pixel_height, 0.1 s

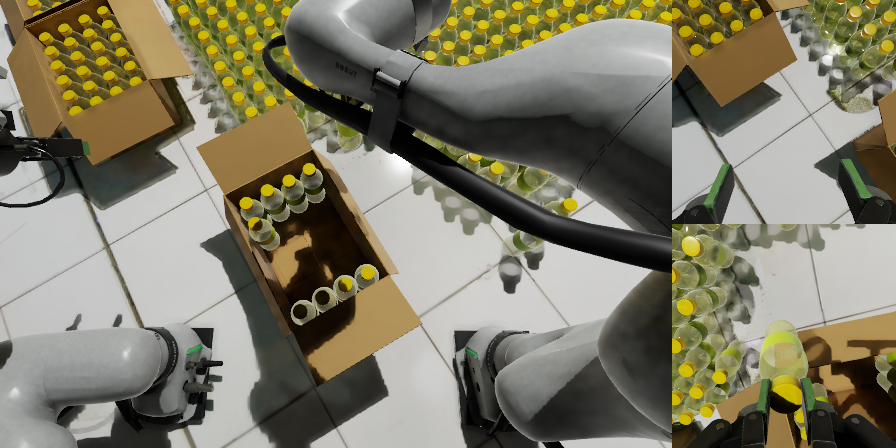R 3 561 407, 1 100 1, 32 1 -95, 30. L -488 527 295, 0 88 48, 100 0 0, 91. Camera 929, -4 96 28, 100 4 0

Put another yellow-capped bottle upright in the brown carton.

R336104402498495501470
